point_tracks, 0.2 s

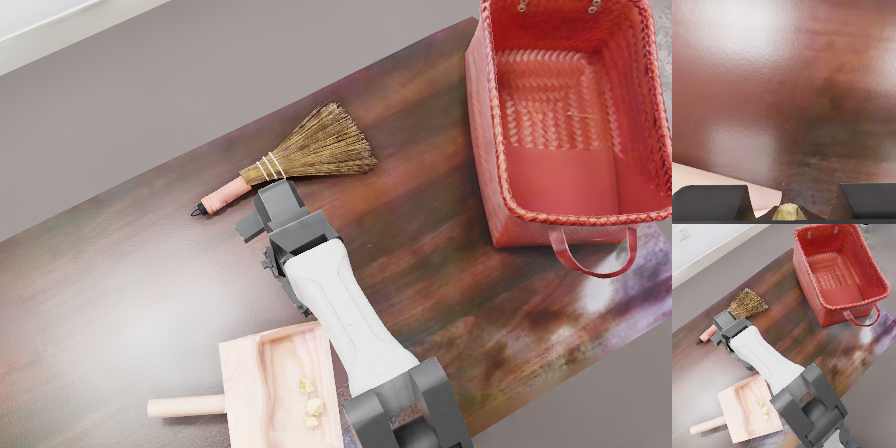R -19 117 970, -4 24 97, 81 -56 17, 16. Camera 1005, 0 -33 -94
0: (324.9, 293.8, 0.854)
1: (312.8, 312.4, 0.967)
2: (333.3, 298.0, 0.973)

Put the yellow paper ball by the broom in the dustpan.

0: (320.3, 319.4, 0.829)
1: (307.3, 332.1, 0.944)
2: (327.6, 320.0, 0.949)
